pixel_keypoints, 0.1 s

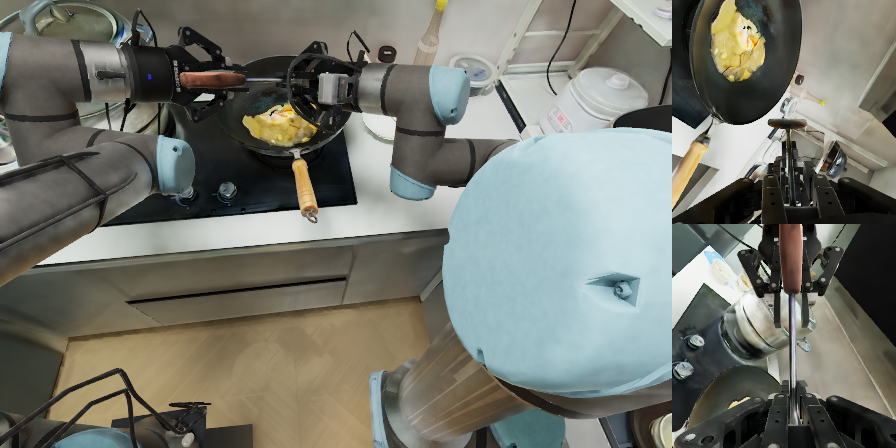R -94 -261 625, -83 -28 48, 6 -91 -41, 11. L -162 -243 572, 77 -21 60, 8 -90 -42, 27. Camera 742, 6 -49 -87

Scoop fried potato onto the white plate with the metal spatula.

R504295500449295496449278504 L358281540428266537429306532
